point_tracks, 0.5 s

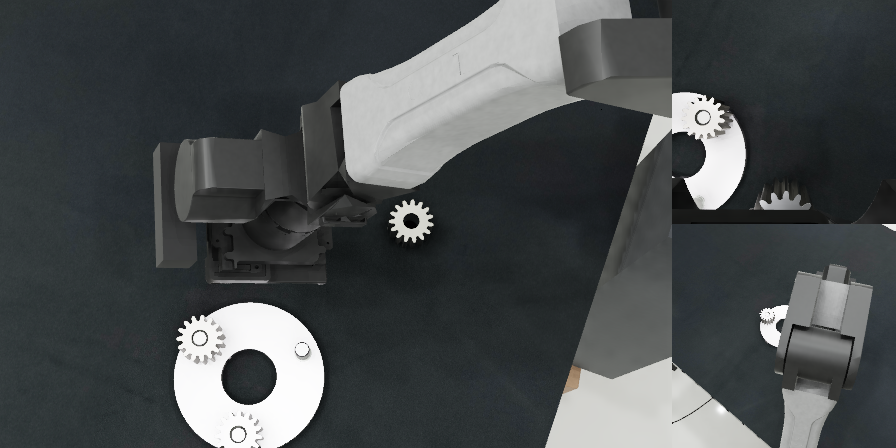R -41 19 886, -37 27 89, -7 -96 26, 47. Camera 916, 0 -25 -97
0: (340.0, 207.4, 0.779)
1: (292.5, 281.5, 0.877)
2: (287.9, 209.2, 0.894)

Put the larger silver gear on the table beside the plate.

0: (346.3, 209.8, 0.798)
1: (300.3, 273.7, 0.899)
2: (296.9, 215.9, 0.912)
